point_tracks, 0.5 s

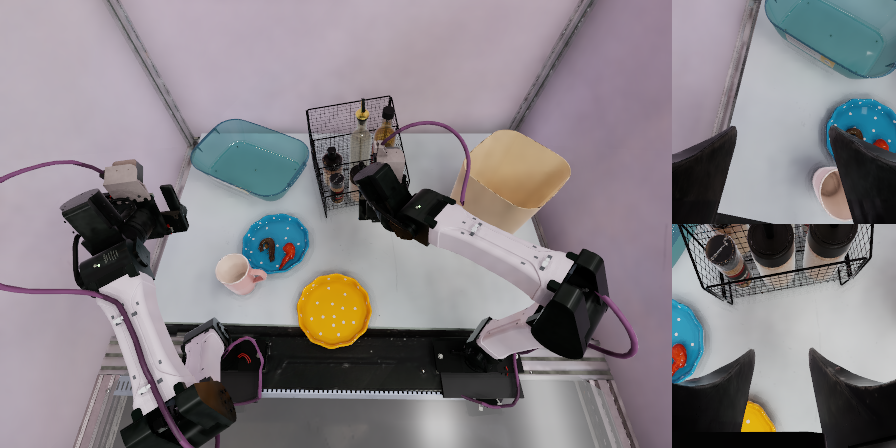R 96 -49 773, -7 -36 93, 100 -4 6, 50. L -380 -28 700, -12 -54 83, 99 -14 5, 85. Camera 849, -3 -51 -86
0: (386.6, 221.5, 0.661)
1: (361.4, 204.3, 0.771)
2: (390.1, 203.3, 0.775)
10: (140.7, 243.9, 0.600)
11: (186.4, 207.9, 0.703)
12: (137.4, 214.5, 0.697)

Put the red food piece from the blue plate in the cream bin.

0: (361.4, 231.4, 0.690)
1: (339.1, 214.1, 0.798)
2: (367.0, 212.2, 0.804)
10: (140.7, 243.9, 0.600)
11: (186.5, 207.9, 0.703)
12: (137.3, 214.5, 0.697)
